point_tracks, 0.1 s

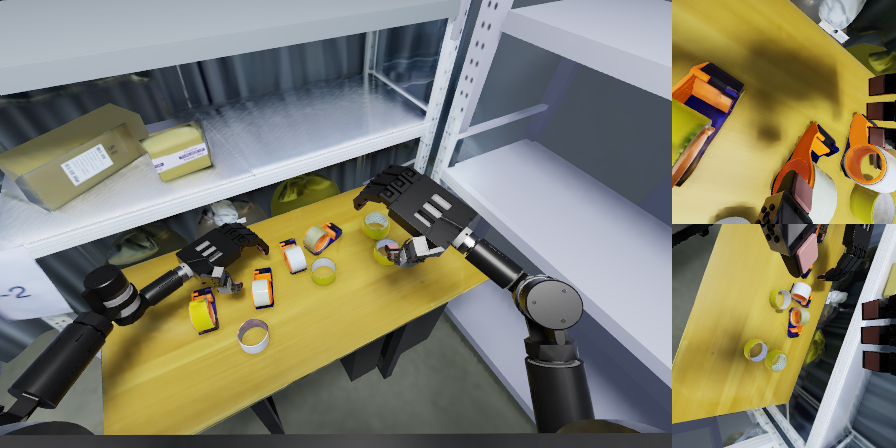R 118 22 732, -91 28 30, 1 -71 70, 95, tips -33 88 164, 16 190 211, 12 214 185, 12 233 155. L -291 153 973, 87 39 31, 9 49 -87, 106, tips -32 -93 162, 28 -206 205, 21 -231 180, 20 -248 148. Base. Camera 932, 1 -67 -75
0: (440.3, 218.4, 0.696)
1: (390.2, 253.1, 0.692)
2: (384.9, 216.0, 0.772)
3: (-0.033, 0.088, 0.164)
4: (0.016, 0.190, 0.211)
5: (0.012, 0.214, 0.185)
6: (0.012, 0.233, 0.155)
10: (201.1, 260.1, 0.936)
11: (236.6, 288.0, 0.919)
12: (243.8, 261.9, 1.028)
13: (-0.032, -0.093, 0.162)
14: (0.028, -0.206, 0.205)
15: (0.021, -0.231, 0.180)
16: (0.020, -0.248, 0.148)
base: (0.000, 0.000, 0.000)

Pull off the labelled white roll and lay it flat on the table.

0: (440.3, 218.5, 0.697)
1: (390.2, 253.1, 0.692)
2: (384.8, 216.0, 0.772)
3: (-0.033, 0.088, 0.163)
4: (0.015, 0.190, 0.211)
6: (0.011, 0.232, 0.155)
10: (202.3, 262.4, 0.944)
11: (237.5, 290.2, 0.927)
12: (244.5, 264.0, 1.036)
13: (-0.033, -0.093, 0.162)
14: (0.028, -0.205, 0.204)
15: (0.022, -0.231, 0.180)
16: (0.021, -0.248, 0.148)
base: (0.000, 0.000, 0.001)
